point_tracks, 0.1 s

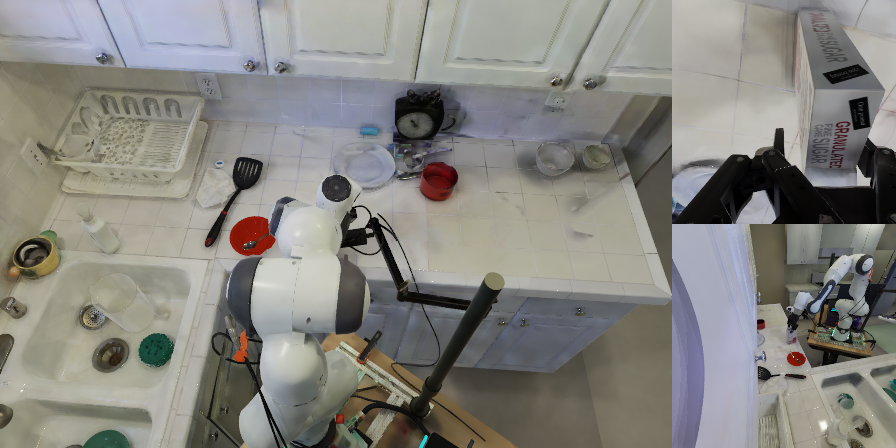R -16 2 1395, -5 24 97, -99 14 -8, 57. Camera 1307, 0 -55 -83
0: (332.2, 214.0, 1.279)
1: (343.5, 222.8, 1.398)
2: (317.5, 226.6, 1.392)

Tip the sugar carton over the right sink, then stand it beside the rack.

0: (331.2, 214.7, 1.277)
1: (335.3, 224.5, 1.395)
2: (323.1, 226.3, 1.391)
